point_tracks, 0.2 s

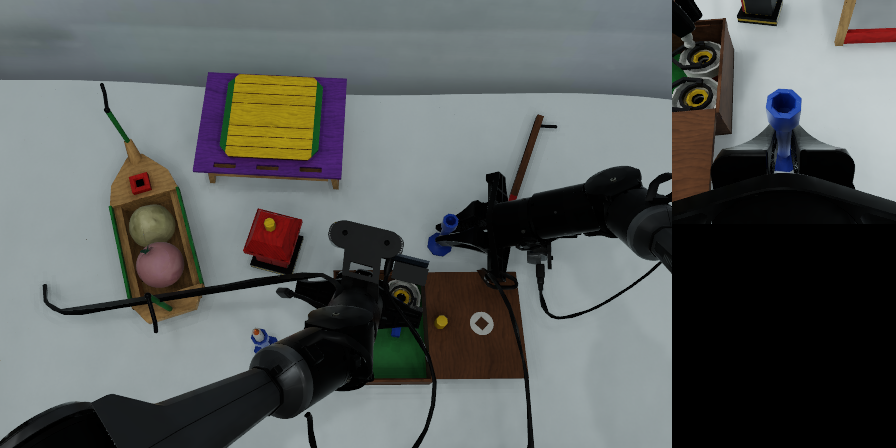R 152 15 795, -76 16 63, 10 -93 36, 11. L 35 77 734, 14 -15 98, -97 -23 10, 10. Camera 791, 0 -36 -93
0: (533.7, 220.3, 0.720)
1: (447.3, 245.3, 0.790)
2: (448.0, 224.1, 0.801)
10: (353.6, 314.8, 0.617)
11: (352.2, 282.8, 0.736)
12: (375.6, 288.6, 0.733)

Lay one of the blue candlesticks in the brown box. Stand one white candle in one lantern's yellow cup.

0: (533.0, 221.7, 0.719)
1: (446.8, 243.0, 0.791)
2: (447.3, 229.2, 0.798)
10: (353.1, 315.2, 0.619)
11: (354.8, 284.3, 0.737)
12: (370.3, 288.1, 0.736)
